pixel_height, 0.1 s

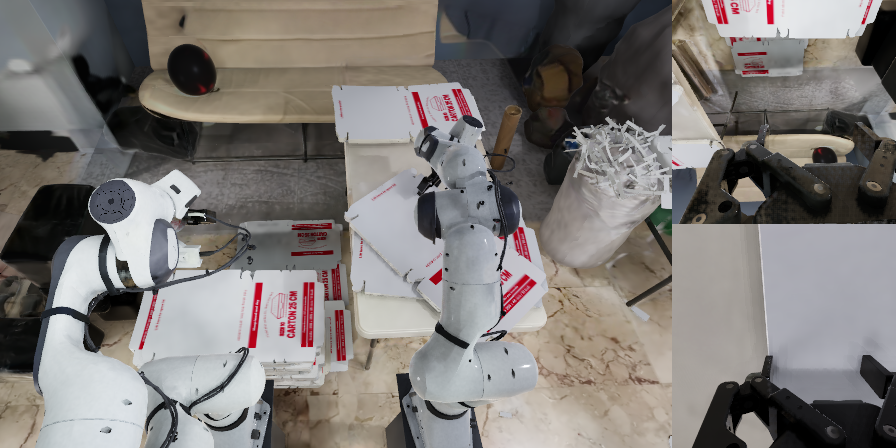R 349 1109 913, -20 98 1, -76 -15 -63, 88. L -345 746 520, -5 86 50, -100 -2 -5, 88. Camera 1152, 0 82 57, 100 -1 0

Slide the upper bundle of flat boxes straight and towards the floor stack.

R422193038498498502500
